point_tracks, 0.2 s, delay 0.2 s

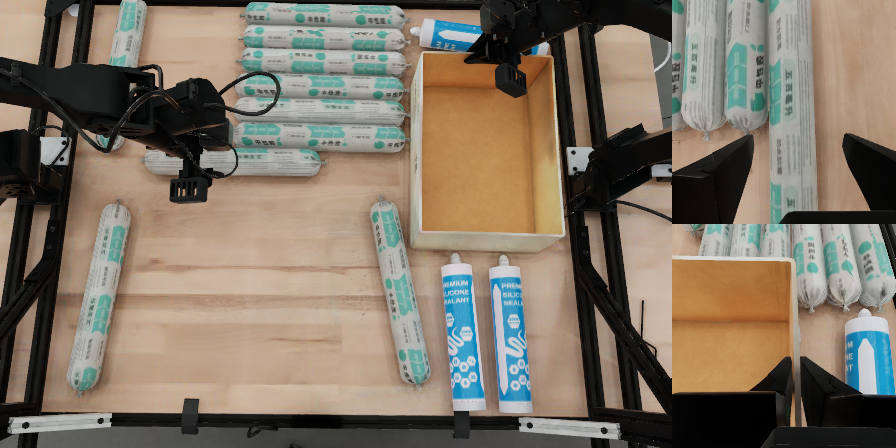R 217 -270 914, -63 17 75, 4 -97 25, 3. L -184 -111 892, 39 13 91, -2 99 -13, 59. Camera 915, 1 -25 -97
0: (537.2, 24.7, 0.824)
1: (470.4, 63.4, 0.911)
2: (470.1, 50.5, 0.917)
10: (169.3, 132.8, 0.782)
11: (218.1, 178.0, 0.887)
12: (220.4, 129.3, 0.897)

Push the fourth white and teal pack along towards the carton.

0: (537.2, 24.7, 0.824)
1: (470.4, 62.5, 0.912)
2: (470.1, 51.4, 0.917)
10: (153.1, 124.9, 0.793)
11: (187.2, 172.7, 0.905)
12: (190.6, 125.0, 0.916)
